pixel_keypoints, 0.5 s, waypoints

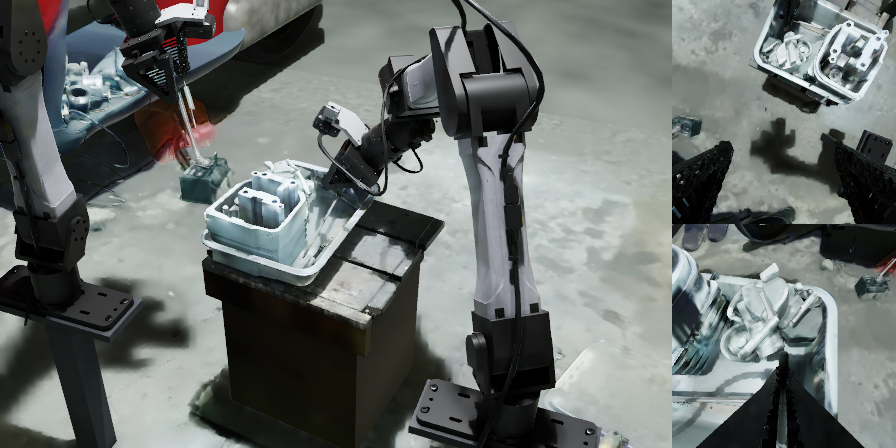R -9 -66 1299, -69 45 56, 29 -54 79, 7. L -235 -209 1217, 37 77 52, -2 57 -82, 93. Camera 751, 0 -82 -58

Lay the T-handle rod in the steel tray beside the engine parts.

R542383505495454513499445508 L301178501334315499348264502
